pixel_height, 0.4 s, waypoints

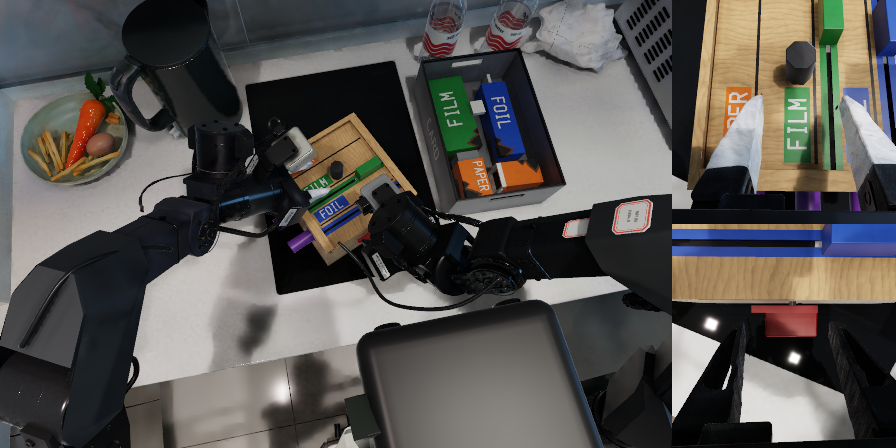R 74 630 175, -30 85 44, 83 0 56, 44. L -34 609 263, 65 62 44, 56 0 -83, 41. Camera 743, 0 96 29, 100 0 0

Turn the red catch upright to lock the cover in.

R376238106496500498499 L286206141492488508501
